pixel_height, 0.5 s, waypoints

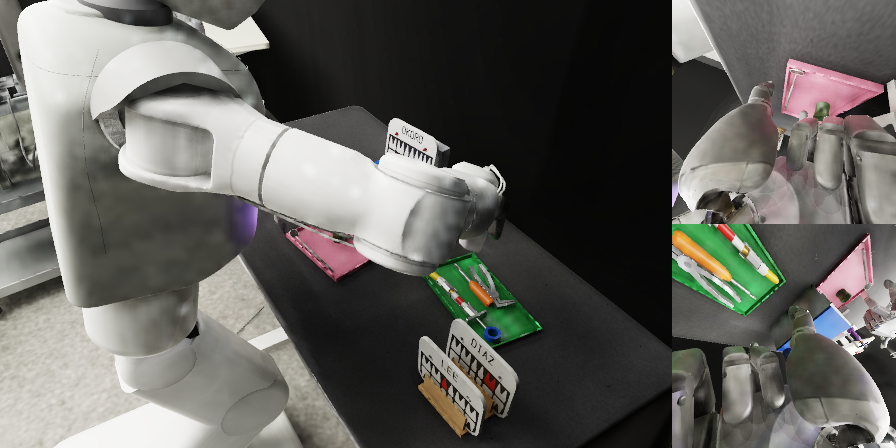R 249 691 811, -9 98 16, -87 0 -50, 78, tips -62 -49 201, -60 -140 200, -30 -74 98, -9 -79 96, 11 -86 85. L -84 773 939, 10 95 -30, 99 -9 5, 63, tips -59 58 199, -57 134 200, -25 80 101, -5 81 94, 14 86 83. Camera 819, 0 63 77, 100 0 0

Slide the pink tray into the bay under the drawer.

R461233128500500500502t500500500i500501500r500500500 L309243049547581490502t500501500i500500500
